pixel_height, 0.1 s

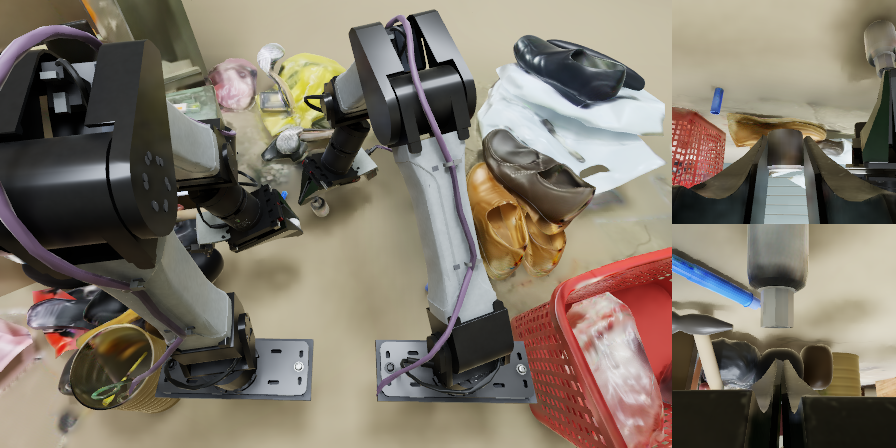R -70 648 428, -37 91 -19, 54 5 -84, 0. L -85 582 325, 33 94 10, -27 -1 96, 23. Camera 743, -1 87 49, 100 1 0

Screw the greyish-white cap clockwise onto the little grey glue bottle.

R311203088499500497523 L290225166502499500477
